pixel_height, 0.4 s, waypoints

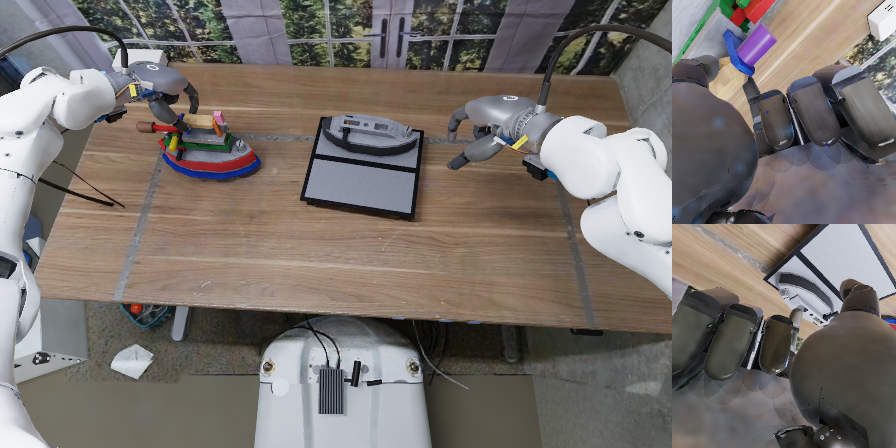R 206 584 414, -15 99 1, -19 -2 -98, 48, tips -72 -135 228, -71 -195 229, -31 -144 132, -12 -150 119, 3 -158 114. L -336 680 575, -5 100 1, 8 -1 100, 26, tips -66 147 221, -66 183 222, -29 146 128, -12 151 120, 5 160 111. Camera 855, -1 91 42, 100 2 0

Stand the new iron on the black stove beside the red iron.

R456152271500500500502t500500500i500500500r500500500 L188123167500500498474r500500500
